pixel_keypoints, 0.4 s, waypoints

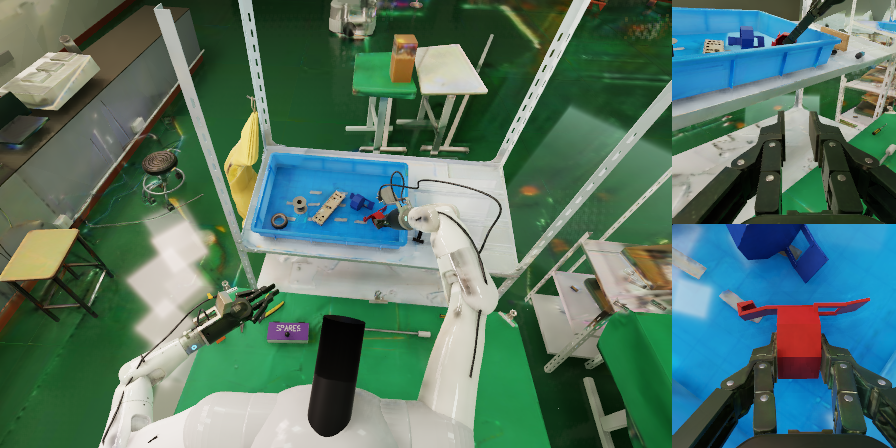R 162 -15 1262, -25 0 97, 87 -43 22, 30. L -198 209 1086, 79 -47 40, 62 57 -55, 19. Camera 1281, 3 -65 -76

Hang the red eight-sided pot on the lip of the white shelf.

R558490466541493470545490465 L404630500442605498434590503
